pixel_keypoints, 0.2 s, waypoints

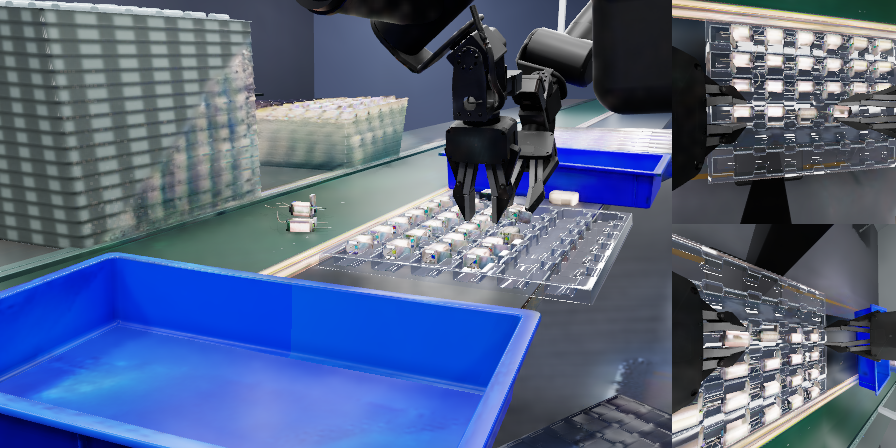R 293 -33 1164, -28 88 -37, -89 -10 45, 26. L 196 -20 968, 10 91 40, 89 10 -44, 30. Camera 264, 0 -98 -21

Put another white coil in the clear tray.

R695376500688471505676470495 L644348500663480501630476499
